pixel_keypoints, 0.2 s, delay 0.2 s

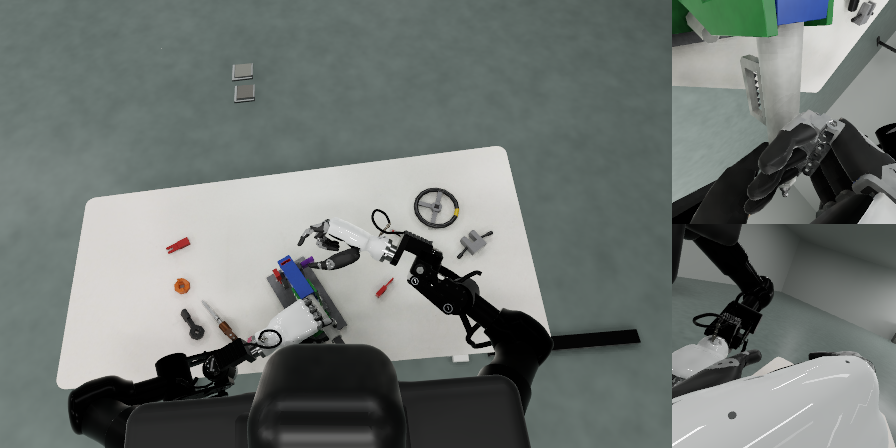R -63 64 951, -88 42 -23, -44 -90 3, 41, tips -36 115 223, -29 171 204, -40 120 159, -60 125 150, -80 130 142. L -9 245 1044, 85 29 45, 48 -79 -39, 25, tips 36 123 223, 32 166 207, 41 123 159, 61 128 151, 82 135 145. Camera 1224, -2 -41 -91

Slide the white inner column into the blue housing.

R519509500477568500462524500t500501500i500500500m500500500l500500500 L448642505497653509492662500i500500500
